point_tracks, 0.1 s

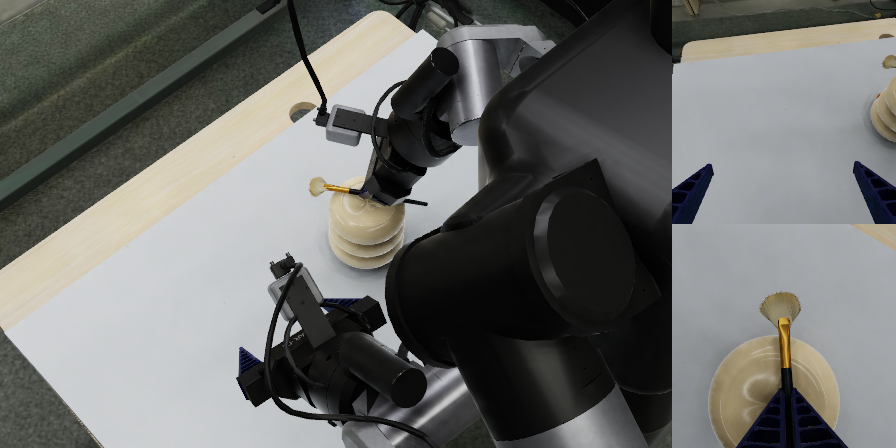R 38 -44 1316, -46 37 81, 22 -83 51, 7. L -58 115 1102, -46 -25 85, 82 -49 30, 103. Camera 1203, 0 -53 -85
0: (411.1, 151.9, 1.219)
1: (362.3, 199.0, 1.309)
2: (366.6, 182.5, 1.323)
10: (333.3, 366.8, 0.999)
11: (329.7, 298.9, 1.120)
12: (237.4, 356.4, 1.083)

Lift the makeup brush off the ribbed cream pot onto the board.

0: (411.8, 150.4, 1.213)
1: (363.3, 195.8, 1.304)
2: (366.5, 183.6, 1.315)
